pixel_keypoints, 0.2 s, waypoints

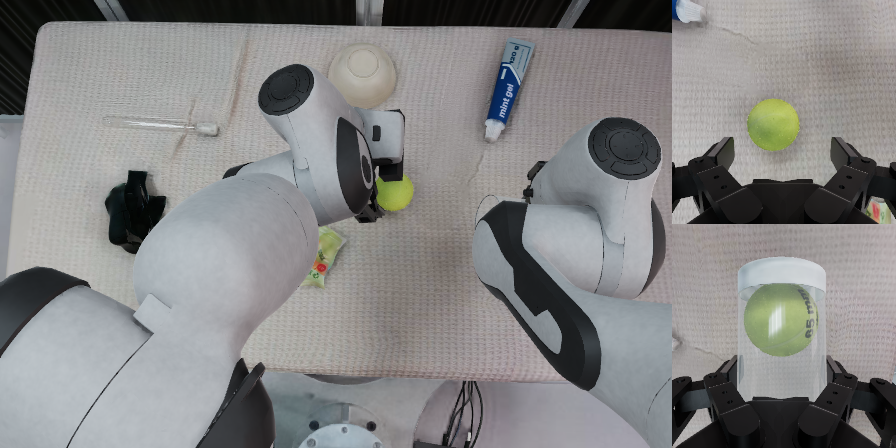R 277 5 962, 1 24 97, -4 97 -24, 71. L 66 -61 1035, 37 27 89, -6 96 -26, 85. Camera 1090, 0 -23 -97

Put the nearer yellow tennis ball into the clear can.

R719472500692479495693531505 L521390496544477501545380497
